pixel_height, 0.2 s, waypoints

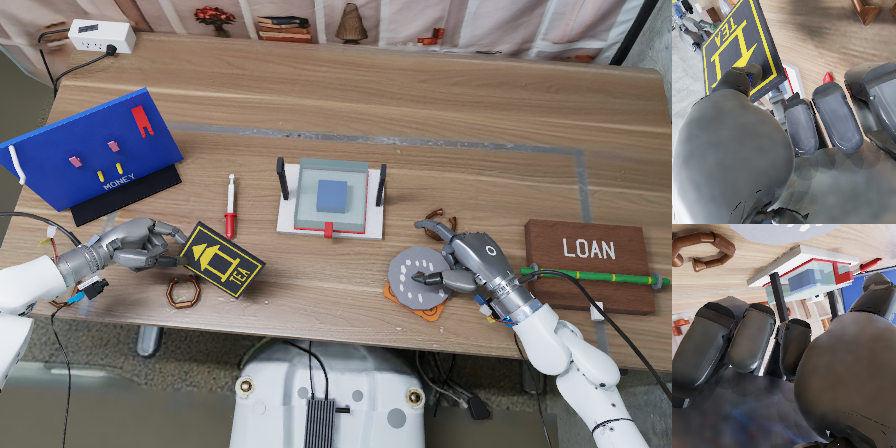R 165 942 334, -71 66 23, -7 26 -96, 85, tips -73 -117 231, -74 -221 229, -28 -136 138, -7 -141 132, 7 -153 121. L -272 907 318, 88 34 -33, 7 59 81, 4, tips -57 160 215, -59 174 216, -32 148 126, -15 158 120, 5 161 111. Camera 1036, 0 92 39, 100 0 0

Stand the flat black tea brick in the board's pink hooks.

R420280061481504429489t502495501i502506502 L145191186542519560496t500500500i500500500
